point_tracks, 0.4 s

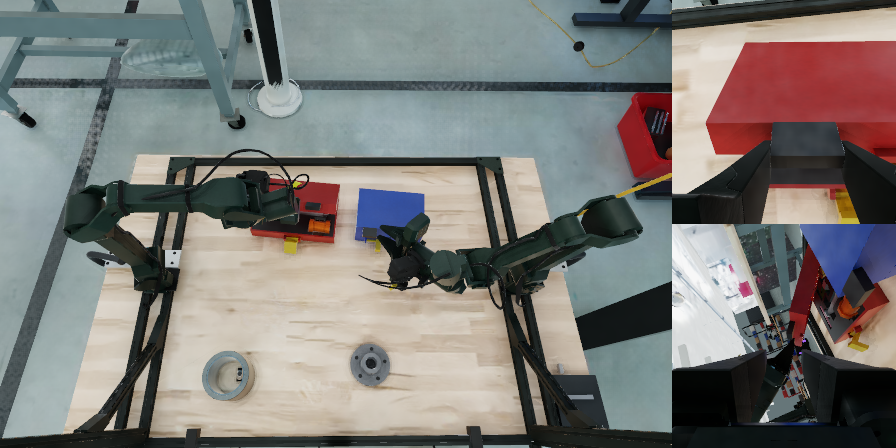R 111 22 909, -73 -51 45, -10 73 67, 28. L -173 -48 969, 5 -17 98, 99 10 -4, 36. Camera 1007, 1 -43 -90
0: (427.0, 262.4, 0.855)
1: (385.7, 225.9, 0.893)
2: (381.9, 240.8, 0.925)
10: (253.1, 210.8, 0.850)
11: (277.0, 205.5, 0.968)
12: (254.6, 203.3, 0.970)

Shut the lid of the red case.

0: (427.1, 262.4, 0.855)
1: (385.7, 225.8, 0.893)
2: (381.9, 240.8, 0.925)
10: (253.8, 236.3, 0.883)
11: (275.9, 225.9, 0.999)
12: (256.8, 223.9, 1.001)
